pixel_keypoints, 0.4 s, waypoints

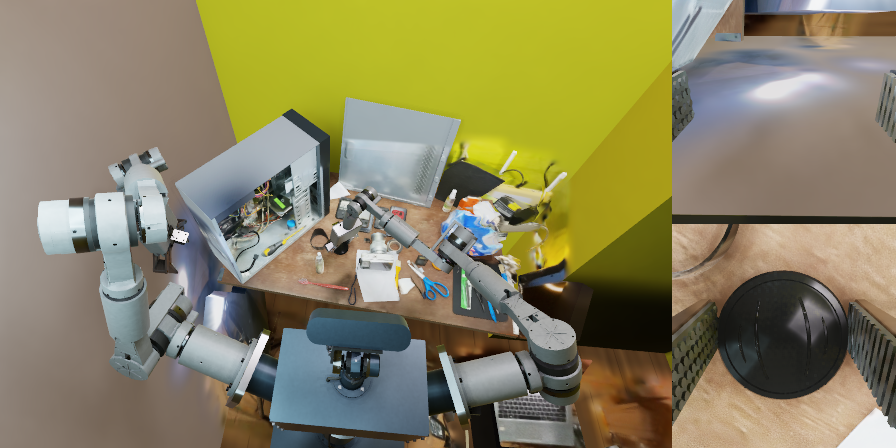R 13 80 1372, -13 38 92, 85 -44 30, 61. L -408 84 960, -1 54 84, -9 84 -54, 81. Camera 1210, 1 -54 -84

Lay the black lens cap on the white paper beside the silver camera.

R508511486496536489511523486
